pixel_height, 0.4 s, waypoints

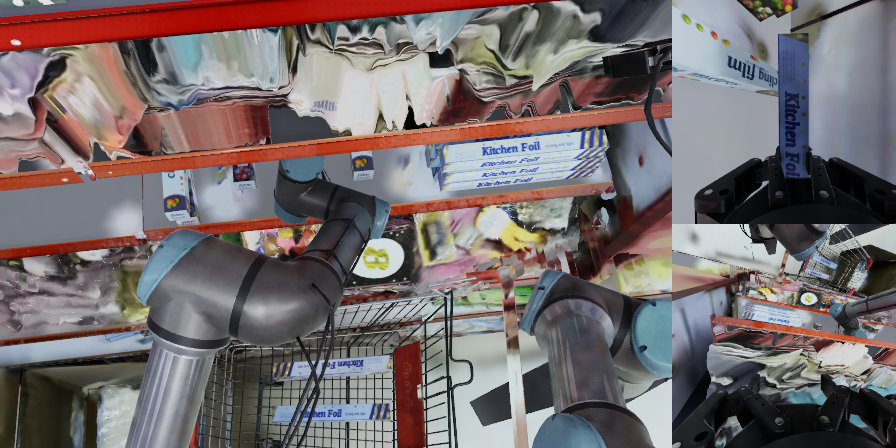R 378 683 483, -22 85 48, -94 -7 -32, 87. L -89 1153 772, -10 46 88, -6 -89 45, 34. Camera 1226, 0 94 35, 100 0 0

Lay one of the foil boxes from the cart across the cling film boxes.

R637057543500500500501 L293075072500500500466
